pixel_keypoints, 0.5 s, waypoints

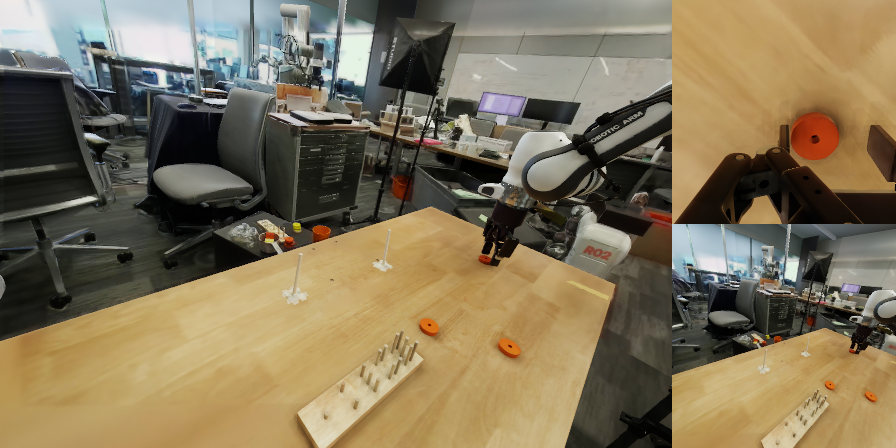R 439 95 778, -12 89 43, -13 42 -90, 60. Camera 399, 12 -89 -45

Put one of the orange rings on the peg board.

R666494515647544494652555541
